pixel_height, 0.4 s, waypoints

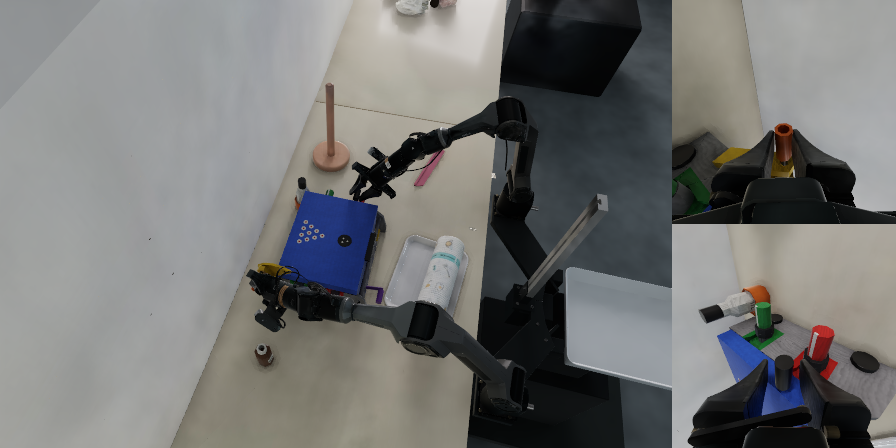R 66 1111 821, -67 72 -15, 74 65 -18, 32. L -204 1093 515, -66 56 49, -57 -81 15, 17. Camera 1234, 0 84 54, 100 0 0

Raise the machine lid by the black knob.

R358194123500501500501 L257287142500500500483
